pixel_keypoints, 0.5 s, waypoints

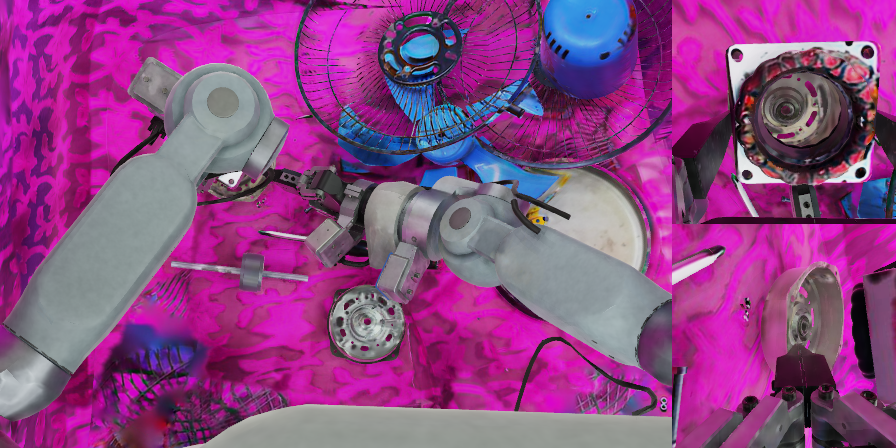R -82 -60 1200, -82 -28 50, -36 -42 -83, 0. L -133 -96 1156, -11 -1 99, 52 -85 5, 84. Camera 1202, 0 -19 -98

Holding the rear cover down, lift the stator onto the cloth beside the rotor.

R514465500438433502429420499 L310442505343411506290488503
